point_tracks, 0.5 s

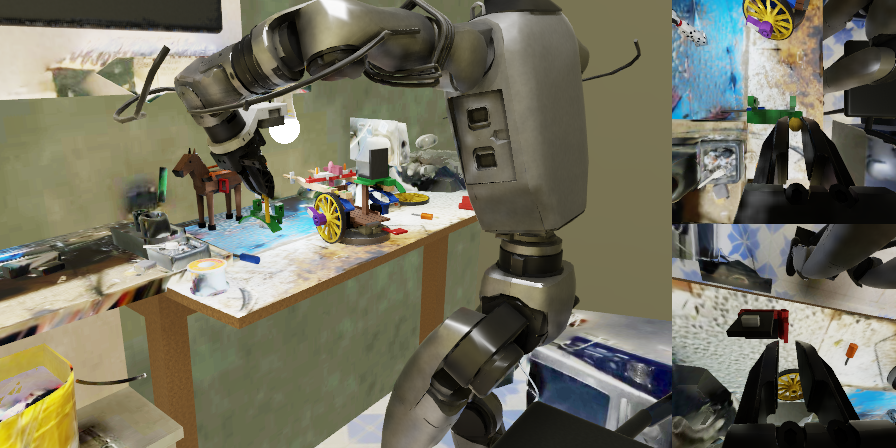R 280 -91 1120, -3 96 27, -52 22 -83, 15. L -98 -45 753, 37 69 62, 75 17 -64, 11. Camera 302, 0 -96 -29
0: (478.7, 120.0, 1.088)
1: (475.3, 178.1, 1.135)
2: (470.0, 180.6, 1.106)
10: (221.9, 120.6, 0.679)
11: (272.6, 192.8, 0.743)
12: (257.8, 189.8, 0.763)

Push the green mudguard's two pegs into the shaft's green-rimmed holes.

0: (478.9, 119.4, 1.089)
1: (475.5, 177.5, 1.136)
2: (470.1, 180.0, 1.107)
10: (232.3, 102.4, 0.691)
11: (281.2, 172.4, 0.760)
12: (271.7, 170.8, 0.773)
